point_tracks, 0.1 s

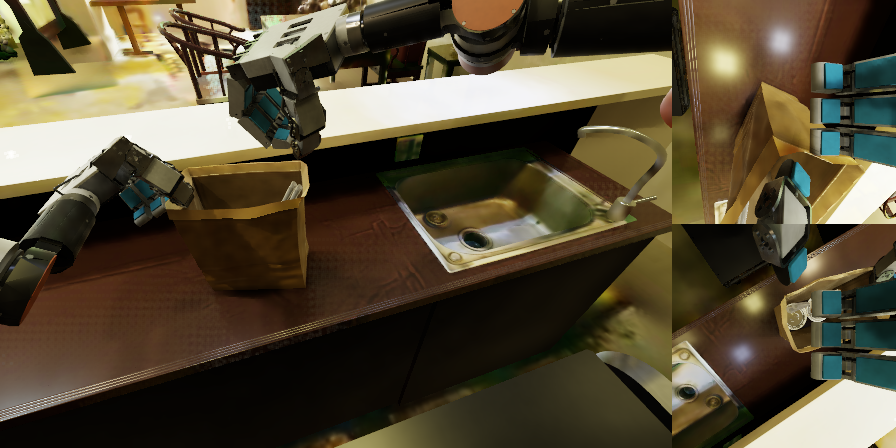R -66 -113 471, 21 67 71, 63 46 -63, 16, tips -99 -68 134, -90 -97 126, -64 -112 121, -39 -128 118. L -267 -40 556, 48 54 69, -71 -22 67, 14, tips -101 74 130, -87 97 123, -61 111 120, -34 123 111. Base. Head -18 42. Camera 583, 0 -74 -67
0: (260.3, 63.9, 0.386)
1: (284.8, 143.7, 0.483)
2: (298.2, 151.4, 0.460)
3: (-0.099, -0.068, 0.134)
4: (-0.090, -0.097, 0.126)
5: (-0.064, -0.112, 0.121)
6: (-0.039, -0.128, 0.118)
10: (116.7, 152.8, 0.473)
11: (178.6, 199.2, 0.568)
12: (186.3, 202.6, 0.545)
13: (-0.101, 0.074, 0.130)
14: (-0.087, 0.097, 0.123)
15: (-0.061, 0.111, 0.120)
16: (-0.034, 0.123, 0.111)
base: (0.000, 0.000, 0.000)
head: (-0.313, 0.731)

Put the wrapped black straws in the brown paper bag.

0: (259.4, 56.8, 0.381)
1: (276.8, 134.7, 0.491)
2: (306.9, 151.5, 0.441)
3: (-0.099, -0.060, 0.140)
4: (-0.106, -0.122, 0.140)
5: (-0.080, -0.138, 0.137)
6: (-0.054, -0.154, 0.134)
10: (117.3, 152.8, 0.474)
11: (175.8, 198.3, 0.577)
12: (189.4, 204.3, 0.537)
13: (-0.101, 0.066, 0.135)
14: (-0.098, 0.114, 0.134)
15: (-0.070, 0.127, 0.131)
16: (-0.042, 0.138, 0.124)
base: (0.000, 0.000, 0.006)
